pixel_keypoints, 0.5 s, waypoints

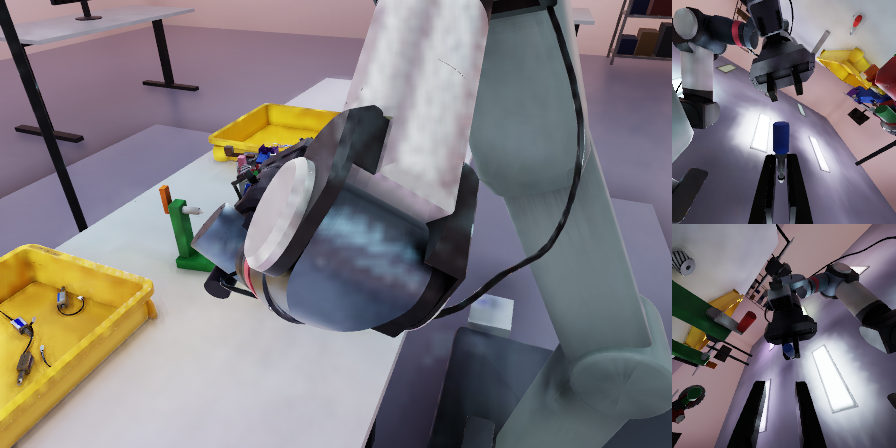R 4 -128 803, -55 26 -80, 63 -50 -59, 28. L -45 -123 715, 24 -65 72, -79 30 53, 8. Camera 538, -1 -84 -54

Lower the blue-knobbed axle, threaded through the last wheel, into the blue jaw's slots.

R528385476487410472509389468 L447464515463396507471387512
